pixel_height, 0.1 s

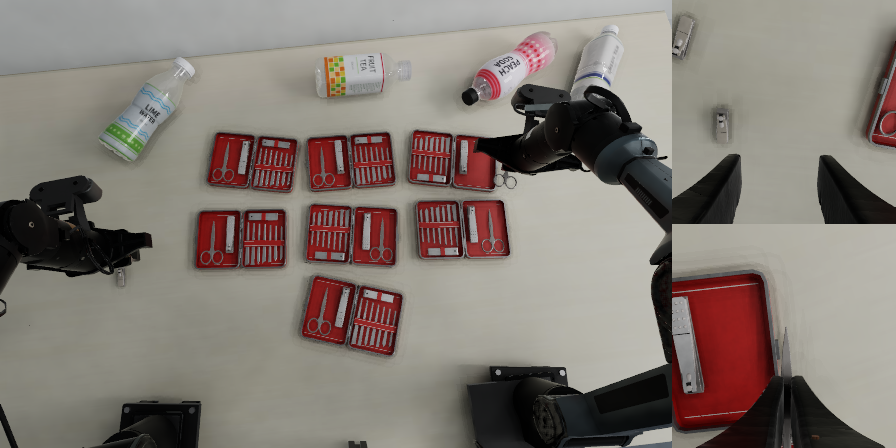R 307 646 271, 5 98 18, 98 -1 -22, 5. L -349 594 95, -1 100 5, 98 0 20, 42. Camera 702, -1 97 24, 100 1 0

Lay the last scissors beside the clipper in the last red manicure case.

R500157058501492501495 L118256108500500500499
